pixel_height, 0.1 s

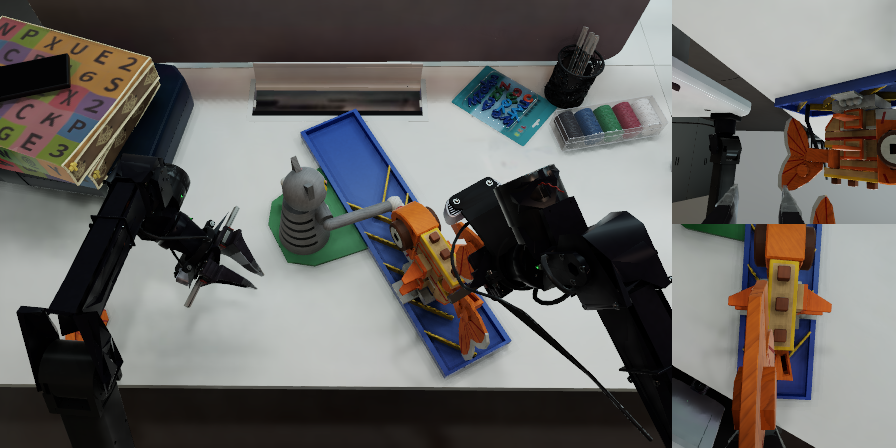R 176 656 286, -17 91 38, 86 -5 51, 4. L -143 788 326, 73 62 -28, 32 4 95, 19. Camera 938, -2 88 47, 100 2 0

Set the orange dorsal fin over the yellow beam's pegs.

R509282263486499487496 L253278149
